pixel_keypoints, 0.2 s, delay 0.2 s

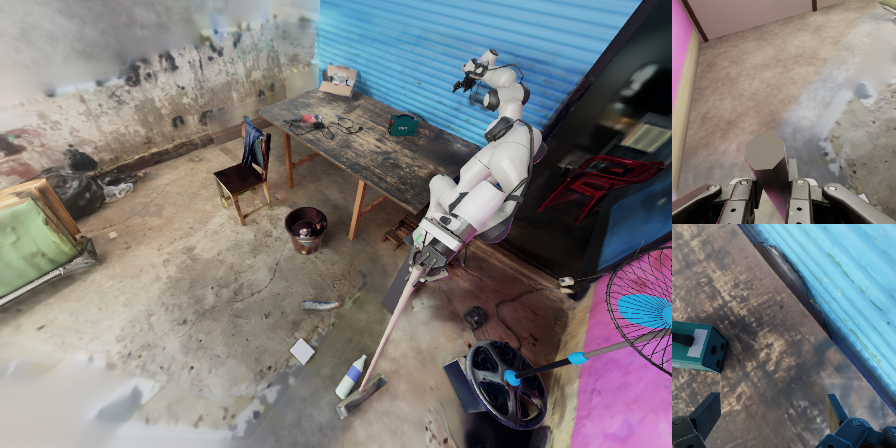R 951 -1026 1897, -16 21 97, 98 -11 19, 88. L 230 169 732, -63 77 14, -54 -56 63, 23. Camera 1109, 8 -65 -75

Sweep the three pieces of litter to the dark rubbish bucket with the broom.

R632286500 L593506564562540562566547584
